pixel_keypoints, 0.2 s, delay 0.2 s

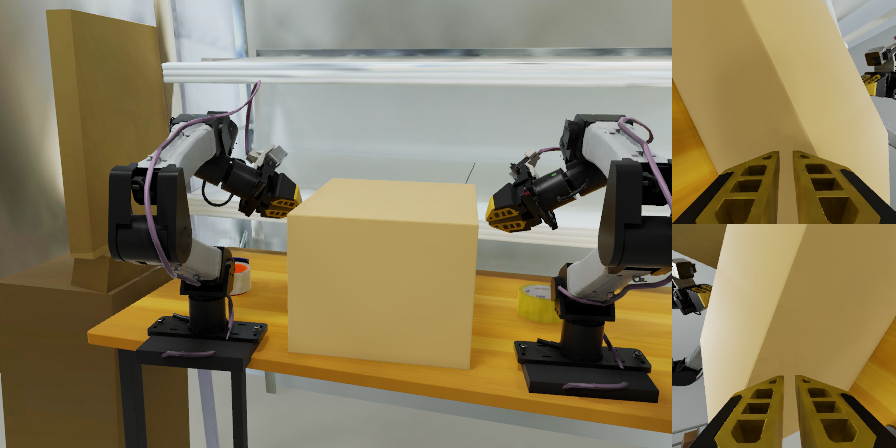R 267 -10 1058, -79 41 45, 60 66 45, 8. L -74 -33 1121, 85 40 33, 52 -54 -67, 9. Camera 461, 1 -97 -24

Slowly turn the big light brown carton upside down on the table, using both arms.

R734412484667463503691489506 L393399495452445516429463527
